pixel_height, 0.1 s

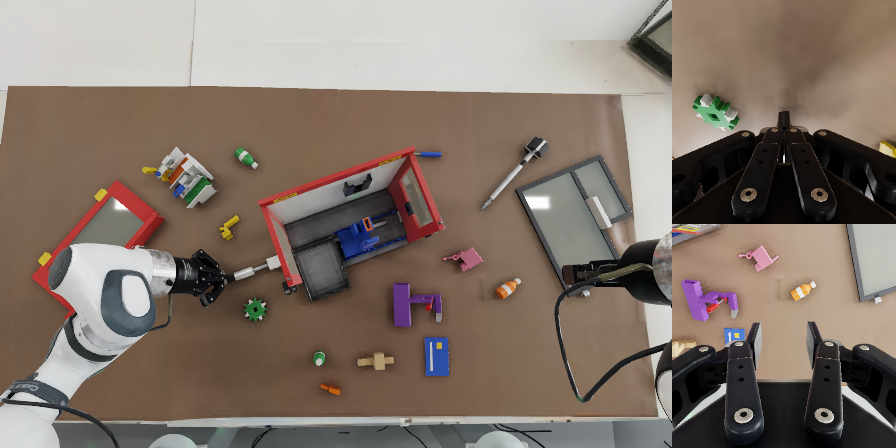R 380 550 7, 0 100 0, 100 0 6, 40. L -231 869 -2, 53 85 -5, -33 26 91, 0. Camera 890, 2 99 14, 100 -2 0

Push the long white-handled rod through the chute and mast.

R583273340500500500499 L232277021500500500499
